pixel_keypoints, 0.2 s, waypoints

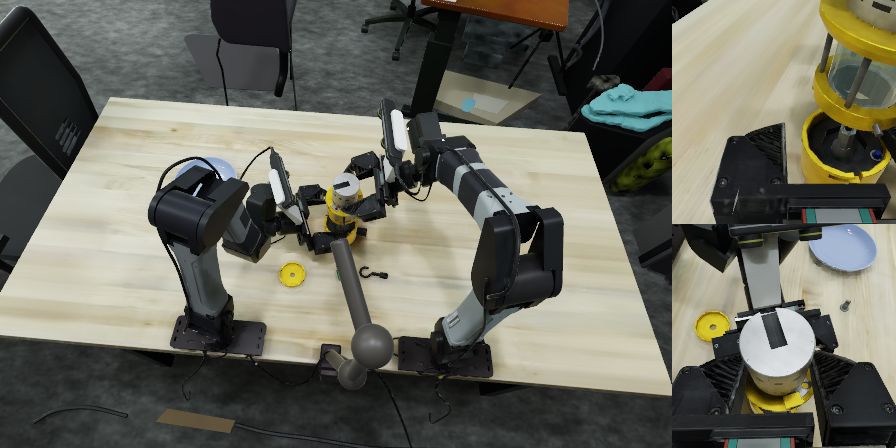R 18 -65 791, -88 23 41, -6 -92 39, 56. L 6 -21 909, 92 -13 37, 30 86 -42, 89. Camera 846, 2 -50 -87

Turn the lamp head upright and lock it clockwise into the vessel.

R561432500508466510508444490 L458510520508527527496477526
